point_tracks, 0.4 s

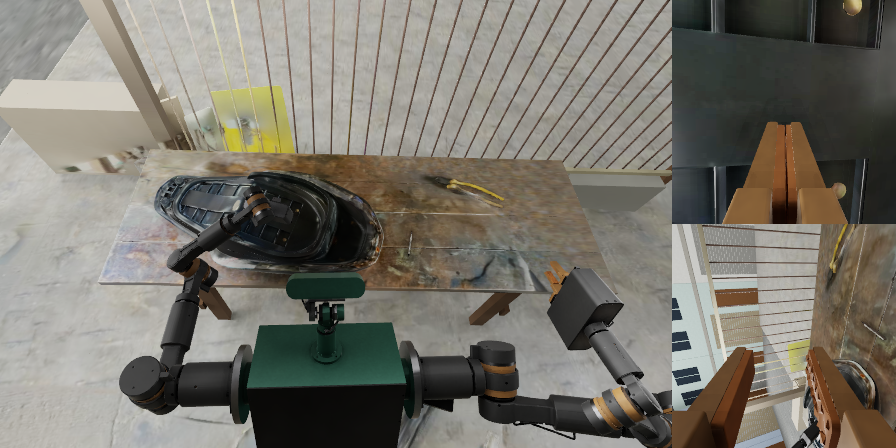R 474 103 790, -4 -62 79, -2 79 62, 23. L -208 -20 1267, 7 23 97, 96 24 -13, 0. Camera 1196, 2 -53 -85
0: (585.5, 316.3, 0.696)
1: (557.1, 264.3, 0.777)
2: (549.6, 278.1, 0.804)
10: (267.8, 209.0, 1.151)
11: (279.3, 218.9, 1.266)
12: (273.9, 217.6, 1.269)

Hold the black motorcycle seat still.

0: (585.7, 316.4, 0.696)
1: (557.3, 264.4, 0.777)
2: (549.8, 278.1, 0.803)
10: (268.0, 209.9, 1.159)
11: (279.3, 219.7, 1.274)
12: (274.0, 218.4, 1.277)
